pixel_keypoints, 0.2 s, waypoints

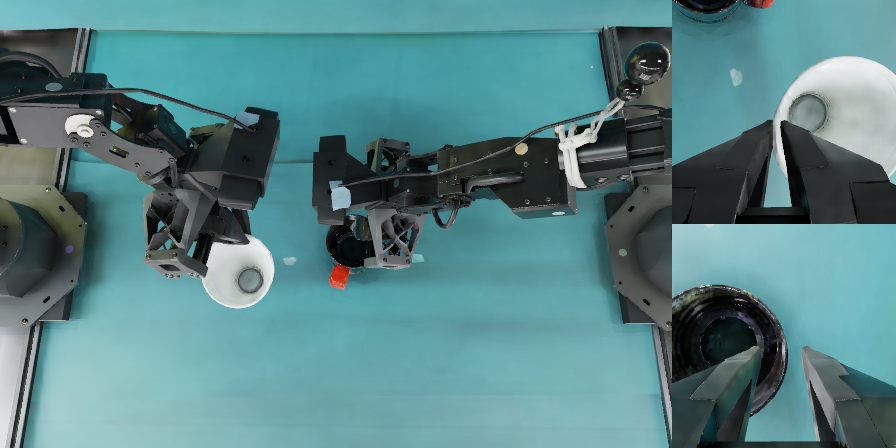R 28 -10 634, -42 17 89, 2 -98 19, 21. L -101 12 517, 41 47 78, -15 88 -46, 2. Camera 680, -2 -27 -96

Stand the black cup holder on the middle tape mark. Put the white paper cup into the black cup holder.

R621444379556507397555452400 L333427498407529501409506497
